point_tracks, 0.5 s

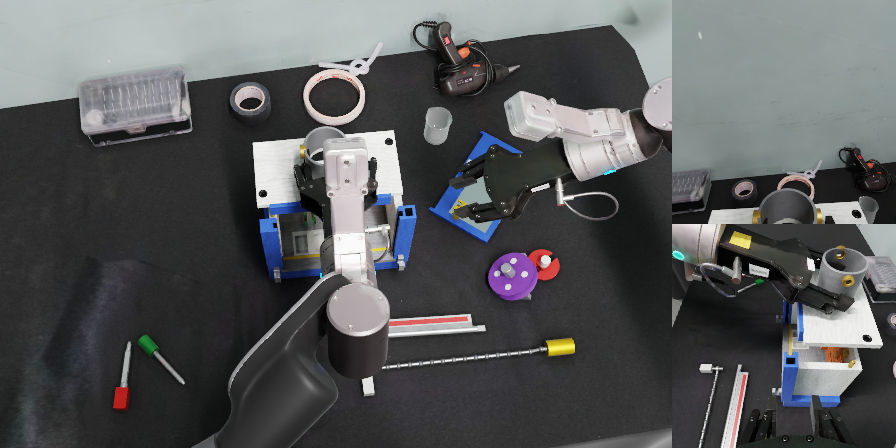R 151 -32 1004, -84 30 46, -10 -91 41, 30. L -11 -76 1009, -9 -76 65, 100 -9 4, 54. Camera 1110, 0 -41 -91
0: (557.9, 163.4, 0.949)
1: (465.4, 215.8, 0.994)
2: (458.5, 178.6, 1.014)
10: (336.2, 237.2, 0.931)
11: (357.2, 158.1, 1.010)
12: (296.1, 163.4, 1.007)

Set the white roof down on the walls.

0: (557.9, 163.4, 0.949)
1: (465.4, 215.9, 0.994)
2: (458.6, 178.7, 1.014)
10: (343.3, 240.9, 0.935)
11: (359.2, 161.9, 1.014)
12: (306.9, 166.6, 1.011)
